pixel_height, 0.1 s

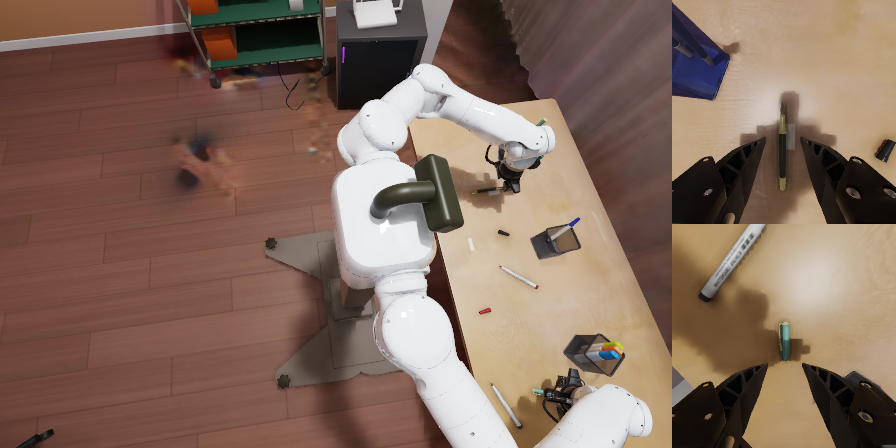R 616 1006 -147, 17 98 -4, 21 0 98, 44. L 557 1006 503, 17 98 3, 17 0 -99, 44. Camera 1060, 0 94 33, 100 0 0

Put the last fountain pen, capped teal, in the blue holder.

R561397054500500500499 L499183051500500500499
